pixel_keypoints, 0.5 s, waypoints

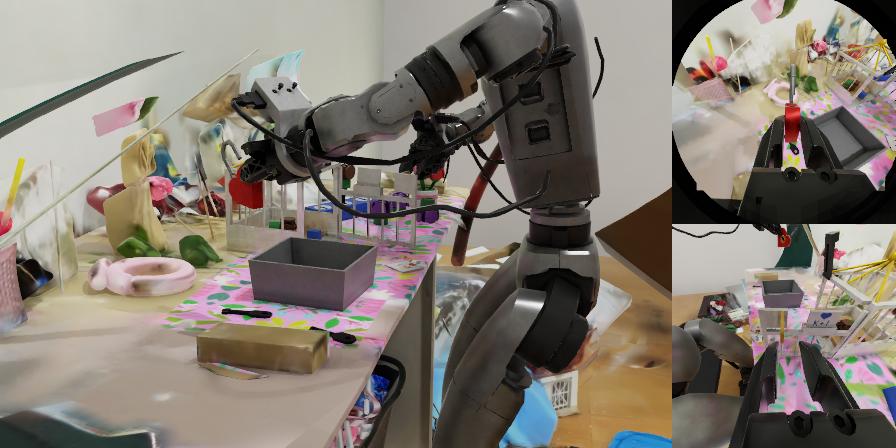R 121 -80 1383, -48 50 -72, -86 -12 49, 23. L -97 -58 987, -61 25 75, 74 -16 65, 16. Camera 368, 0 -97 -24

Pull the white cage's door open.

R602376505587425504561421506 L478377500425424495411427505
